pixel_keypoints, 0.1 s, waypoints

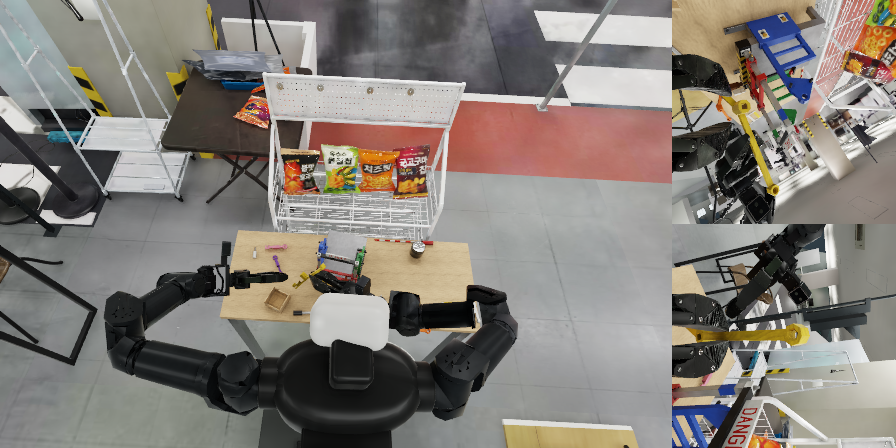R -78 174 1262, -84 -42 35, 55 -64 54, 10. L -176 178 1277, 94 -2 33, 33 -2 -94, 34. Camera 1408, 3 -52 -85

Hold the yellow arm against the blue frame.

R507592483476571486479564482 L408581487445581496442575488
